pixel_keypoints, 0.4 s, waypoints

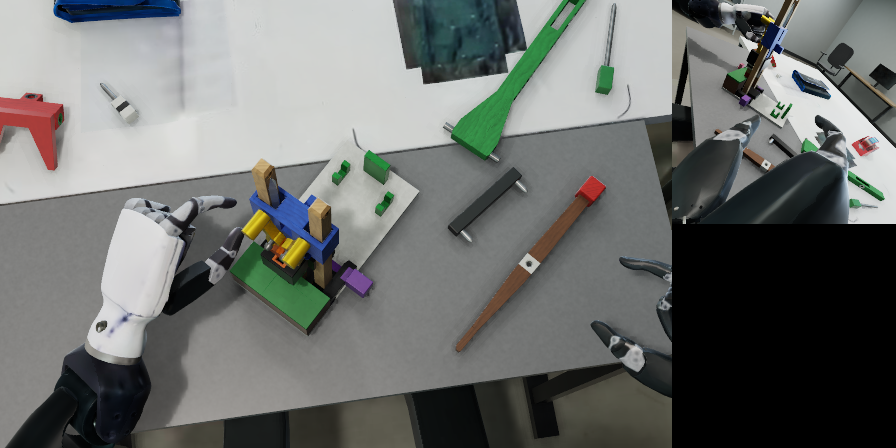R 258 69 855, -89 -37 27, 30 -92 -27, 57, tips 21 83 175, 23 157 190, 2 93 123, -16 98 125, -34 101 121. L -98 -5 883, 82 -44 36, -13 -76 -64, 27, tips 11 92 169, 14 139 181, 20 94 118, 37 92 111, 53 94 119. Camera 1018, 0 -27 -96

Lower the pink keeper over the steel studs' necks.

R884690500760669501793553500t500500500i500500500r500500500 L296508542403454585395523571t500501500i500500500
